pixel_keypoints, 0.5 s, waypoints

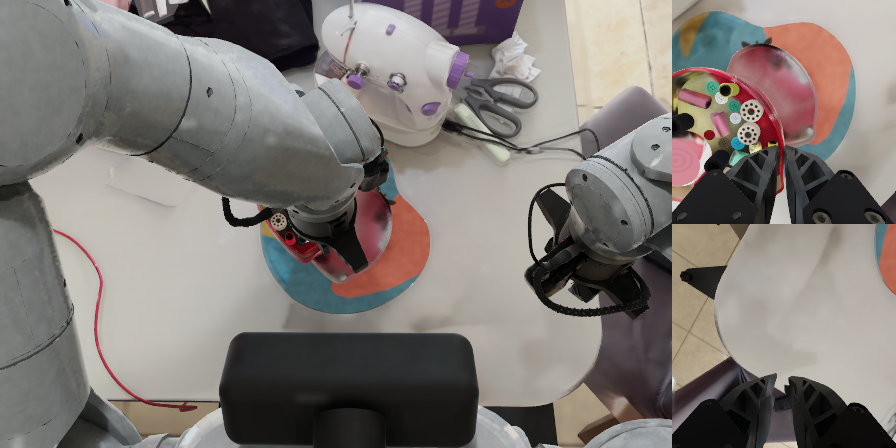R 259 59 818, 5 38 92, -52 -78 35, 13. L -12 16 871, 5 32 94, 55 78 -30, 2. Camera 886, -5 -38 -92

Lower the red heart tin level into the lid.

R766521500746600499725559501 L523492497528542502521524499
